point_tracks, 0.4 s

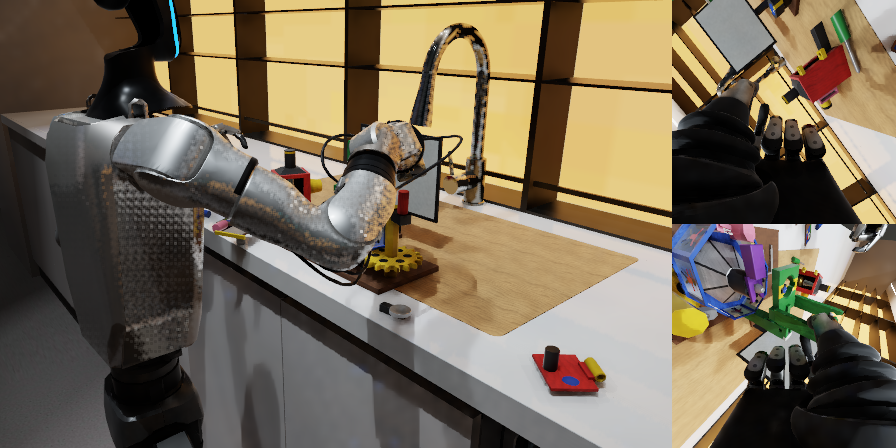R 60 -105 899, -63 10 77, -75 15 -64, 17, tips -5 -80 140, -4 -112 141, 3 -82 91, 19 -84 92, 32 -91 85. L -180 -142 1079, 97 25 -8, 21 -59 78, 23, tips -3 84 137, -2 121 139, 6 89 85, 19 95 84, 32 100 78. Camera 378, 0 -94 -33
0: (430.3, 143.0, 0.807)
1: (381.4, 157.8, 0.911)
2: (365.0, 159.6, 0.888)
3: (-0.005, -0.080, 0.140)
4: (-0.004, -0.112, 0.141)
5: (0.003, -0.082, 0.091)
6: (0.019, -0.084, 0.092)
7: (0.032, -0.091, 0.085)
10: (183.4, 135.6, 1.089)
11: (246.1, 145.0, 1.096)
12: (238.5, 155.8, 1.063)
13: (-0.003, 0.084, 0.137)
14: (-0.002, 0.121, 0.139)
15: (0.006, 0.089, 0.085)
16: (0.019, 0.095, 0.084)
17: (0.032, 0.100, 0.078)

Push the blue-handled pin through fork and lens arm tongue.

0: (430.3, 143.0, 0.807)
1: (377.7, 158.2, 0.906)
2: (368.9, 159.2, 0.893)
3: (-0.005, -0.080, 0.141)
10: (184.2, 129.8, 1.088)
11: (242.8, 156.3, 1.116)
12: (232.8, 168.6, 1.080)
